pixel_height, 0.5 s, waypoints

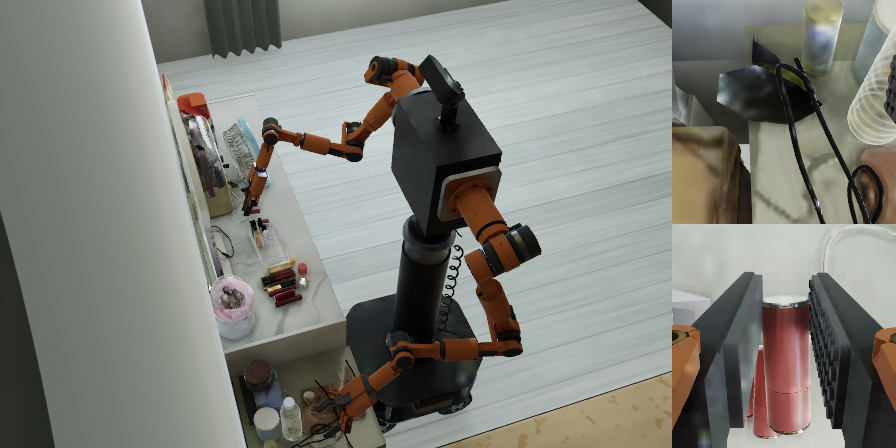R -325 1756 1590, -33 93 -16, -32 4 95, 18. L -42 1775 788, -69 68 -24, -30 3 95, 72. Base. Camera 1839, 0 76 66, 100 0 0

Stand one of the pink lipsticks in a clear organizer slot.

R266207104489514557488 L321424064 B500500500
